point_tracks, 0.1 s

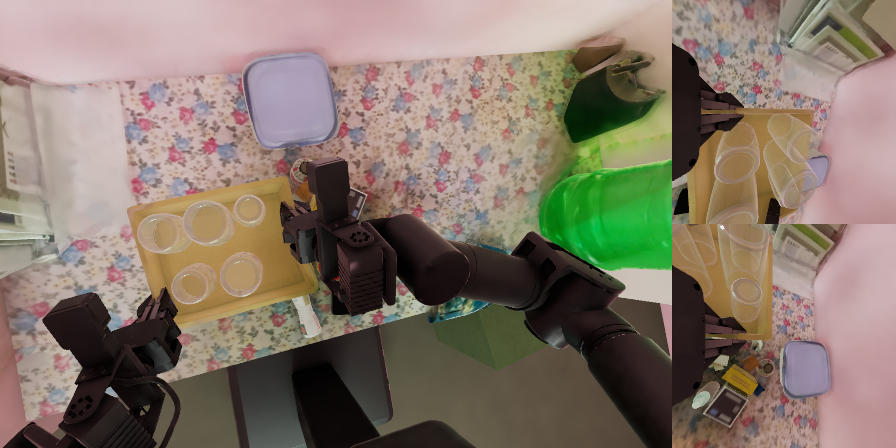R -77 -23 603, -50 -39 77, 86 -28 42, 6. L -272 120 559, -16 -48 86, 96 -27 3, 5. Camera 782, 24 -5 -97
0: (324.3, 241.0, 0.510)
1: (283.2, 212.7, 0.597)
2: (297.5, 208.5, 0.608)
10: (136.9, 363.5, 0.456)
11: (169.7, 298.5, 0.560)
12: (153.8, 303.0, 0.559)

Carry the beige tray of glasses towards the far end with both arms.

0: (348.7, 234.7, 0.520)
1: (307.3, 206.9, 0.610)
2: (317.8, 204.0, 0.618)
10: (164.3, 351.7, 0.462)
11: (191.6, 289.8, 0.566)
12: (179.2, 292.9, 0.566)
